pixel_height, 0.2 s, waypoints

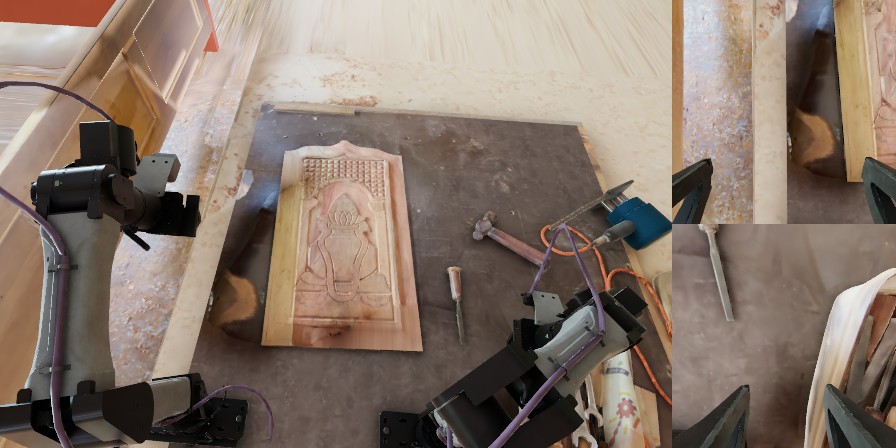R 386 748 222, -4 98 20, 99 6 -12, 45. L -277 568 387, 3 88 47, 100 0 -7, 90. Camera 874, 2 83 55, 100 -3 0

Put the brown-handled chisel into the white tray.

R512326127503502494501 L170218307
